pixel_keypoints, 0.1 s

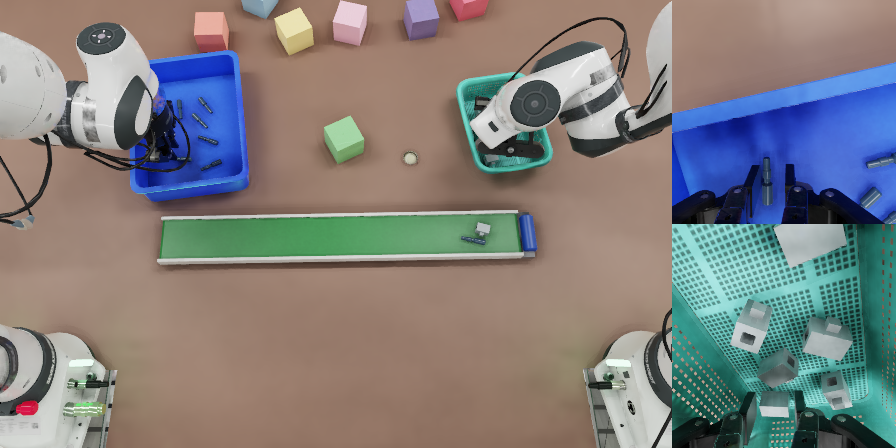R 354 -251 1162, 17 -20 97, -98 -10 15, 33. L -335 -152 1127, 1 34 94, 8 -94 33, 22. Camera 1038, -2 -34 -94

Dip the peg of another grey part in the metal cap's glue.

R675322500 L317349498339378499334410497
